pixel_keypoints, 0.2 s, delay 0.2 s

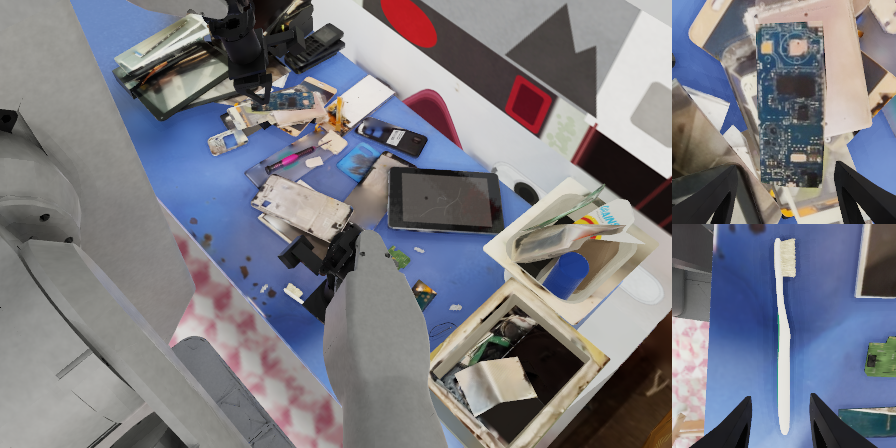R 1 130 928, -13 41 90, 65 -66 39, 37. L -138 -254 1162, 22 49 84, 12 85 -52, 61. Camera 939, 0 -52 -86

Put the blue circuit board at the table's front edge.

R505592526487654521509618519 L402233506426327506423282504
